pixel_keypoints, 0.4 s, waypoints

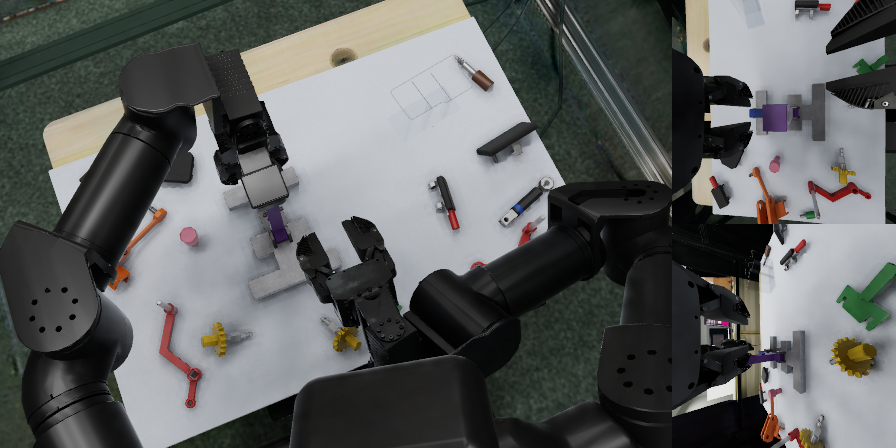R -8 12 944, -31 -55 77, -93 36 -11, 41. L -125 -84 1011, -2 29 96, -93 35 -12, 30. Camera 1046, 1 -28 -96

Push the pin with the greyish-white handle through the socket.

R556564474547491488505514486 L410369497403425498436407498
